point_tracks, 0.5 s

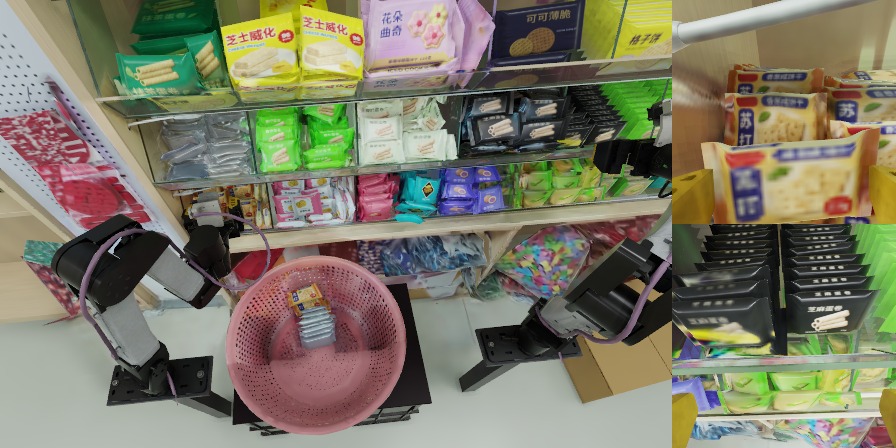R 562 -146 729, -6 -40 91, 100 -7 3, 94. L -294 -47 903, -23 -78 58, 97 -19 13, 76. Camera 846, -2 -54 -84
0: (681.7, 164.6, 0.619)
1: (597.1, 150.8, 0.727)
2: (654.3, 146.9, 0.731)
10: (215.8, 245.1, 0.834)
11: (233.8, 200.7, 0.909)
12: (193.2, 208.1, 0.897)

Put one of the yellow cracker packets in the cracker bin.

0: (681.7, 164.5, 0.619)
1: (597.1, 150.7, 0.726)
2: (654.3, 146.8, 0.730)
10: (216.5, 244.6, 0.832)
11: (238.9, 199.4, 0.907)
12: (192.1, 207.2, 0.895)
